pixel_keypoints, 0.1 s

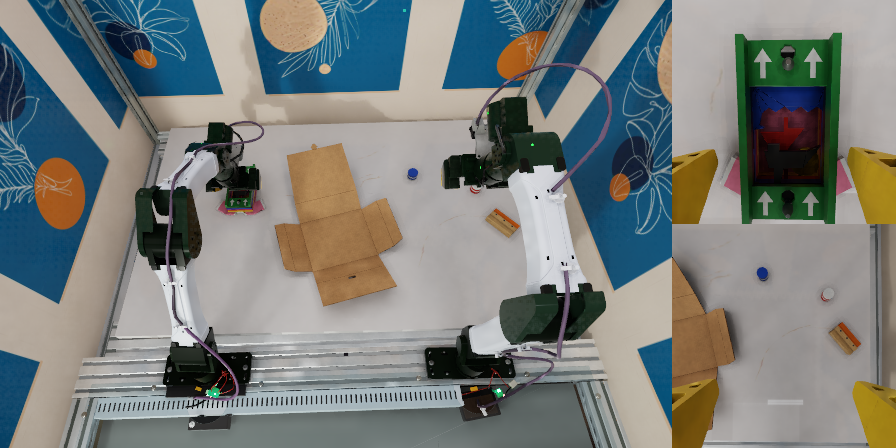R 293 -100 826, 1 3 100, 100 -4 -1, 93. L -284 -110 1111, 1 18 98, 100 -4 -1, 92. Camera 956, -2 -50 -86

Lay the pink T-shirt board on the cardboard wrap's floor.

R659415500610432500663429500 L392427511426446509384448510
